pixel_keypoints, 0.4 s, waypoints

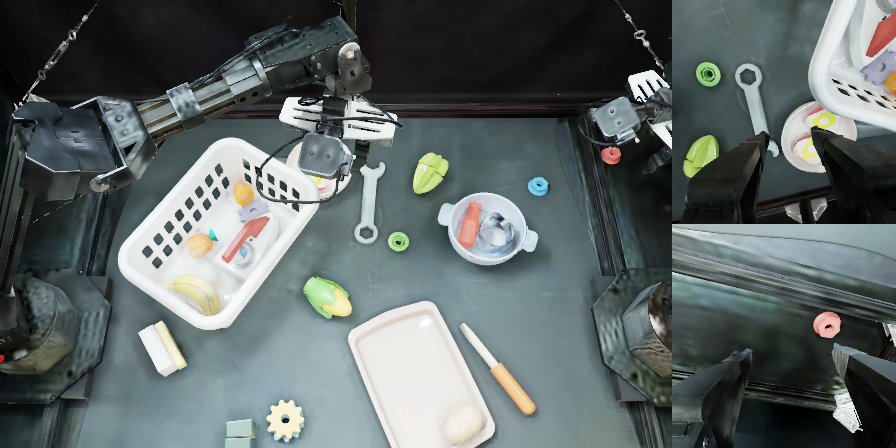R 481 -115 892, 1 44 90, -27 -87 42, 61. L 4 -85 816, -2 58 81, -98 -19 10, 32. Camera 851, -1 -44 -90

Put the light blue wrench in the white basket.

R839322500812424500787362500 L533343583511426572547429574
